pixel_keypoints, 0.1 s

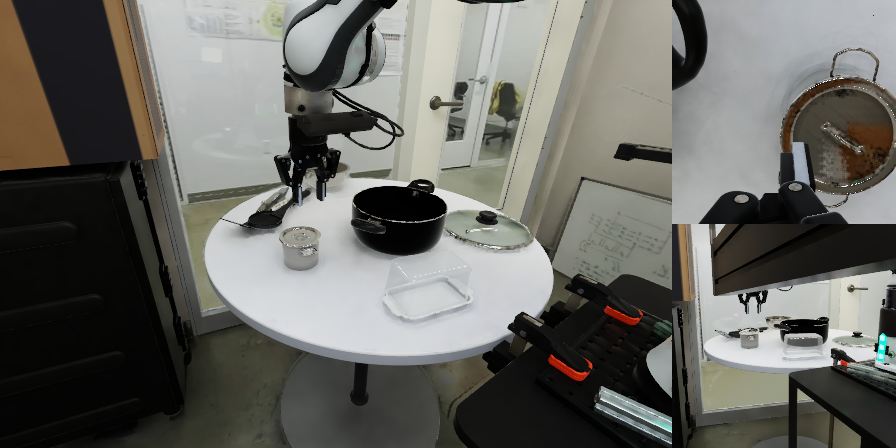R -55 -58 682, -2 90 43, -83 23 -50, 49. Camera 423, 2 -90 -44

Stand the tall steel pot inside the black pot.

R472411491489490491455500494
